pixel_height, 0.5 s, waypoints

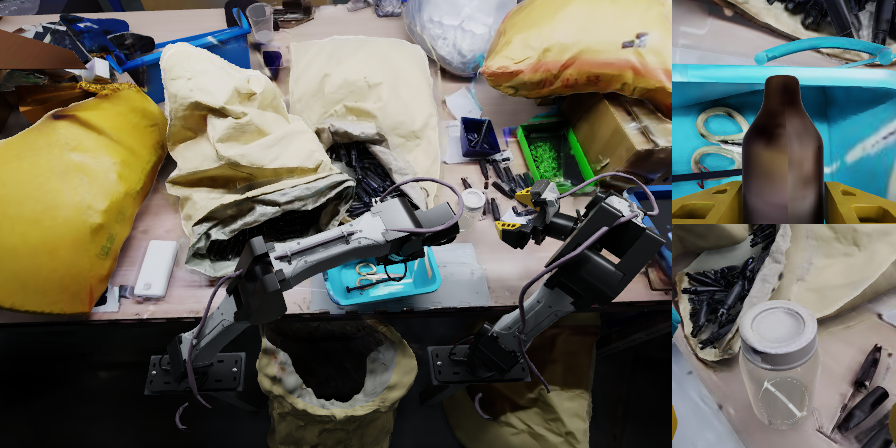R 384 783 480, -73 35 59, 63 1 77, 93. L 109 788 388, 2 93 38, 98 -9 17, 33. Camera 926, -2 87 50, 100 2 0

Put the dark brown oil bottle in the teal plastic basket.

R510211143500500500501 L400248148501503496467
